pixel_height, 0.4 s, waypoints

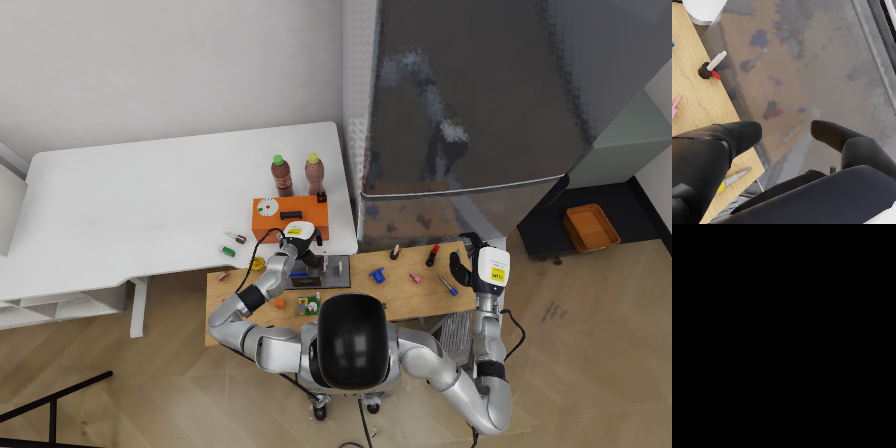R 327 900 402, -40 51 76, 33 -69 64, 44, tips -19 95 190, -20 152 199, -18 101 111, -38 101 107, -57 105 101. L -61 1049 452, 50 87 -3, 5 0 100, 41, tips 10 94 193, 12 151 197, 12 102 112, 31 108 109, 50 113 101. Camera 1120, -1 89 46, 100 1 0

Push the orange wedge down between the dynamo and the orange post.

R459246220500500500506t500500500i500499500 L316254086494498501508i500500500
